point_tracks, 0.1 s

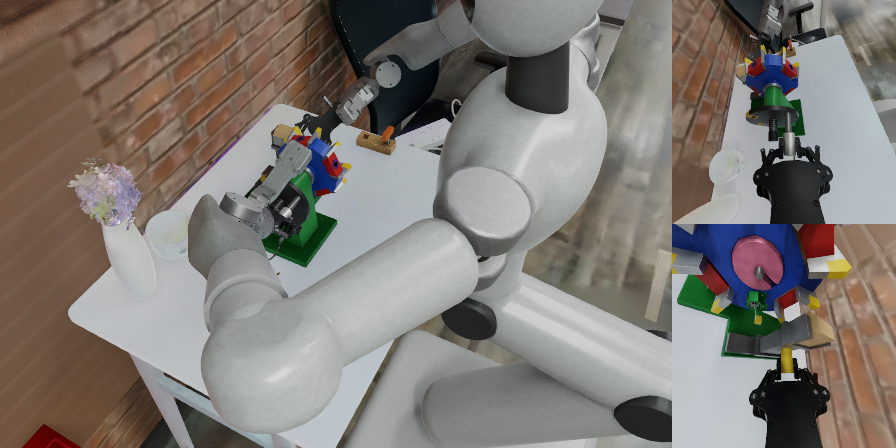R -85 -186 1381, -77 63 10, -63 -72 -30, 20. L -102 -12 1097, 19 -6 98, 86 49 -13, 22. Camera 983, 0 -68 -73
0: (339.3, 111.7, 1.369)
1: (305.3, 151.2, 1.387)
2: (294.3, 138.3, 1.375)
10: (261.1, 221.7, 0.980)
11: (290.8, 223.3, 1.095)
12: (271.9, 212.4, 1.100)

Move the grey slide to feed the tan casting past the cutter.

0: (339.3, 111.7, 1.369)
1: (302.6, 148.0, 1.384)
2: (297.1, 141.5, 1.378)
10: (267.4, 233.5, 0.994)
11: (290.7, 231.4, 1.111)
12: (281.7, 226.2, 1.113)
